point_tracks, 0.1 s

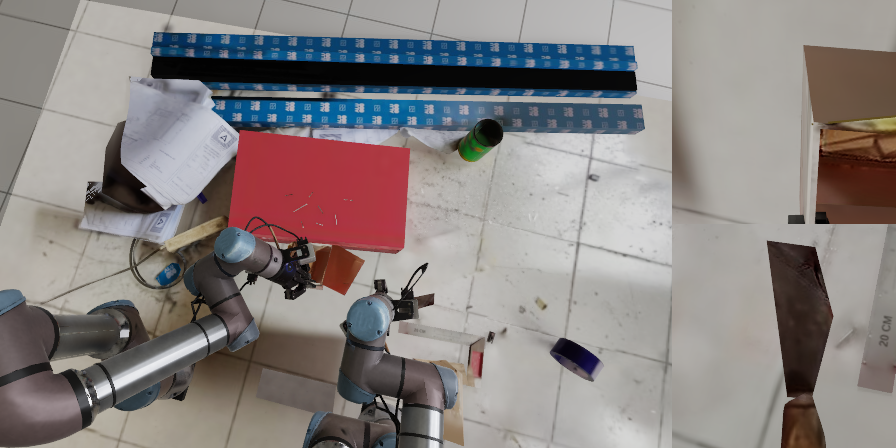R 127 209 1014, 23 11 97, 6 99 -12, 24. L -69 161 1068, 51 39 77, 18 -92 35, 5. Camera 1211, 0 -18 -98
0: (379.7, 309.3, 0.898)
1: (384.5, 295.9, 1.017)
2: (385.7, 313.2, 1.012)
10: (284.0, 269.9, 0.975)
11: (311.7, 278.6, 1.072)
12: (309.8, 287.5, 1.063)

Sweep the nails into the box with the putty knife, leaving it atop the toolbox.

0: (382.1, 284.2, 0.880)
1: (387.4, 277.8, 0.997)
2: (385.9, 285.5, 0.996)
10: (284.1, 269.9, 0.975)
11: (311.6, 279.5, 1.071)
12: (310.1, 286.6, 1.064)
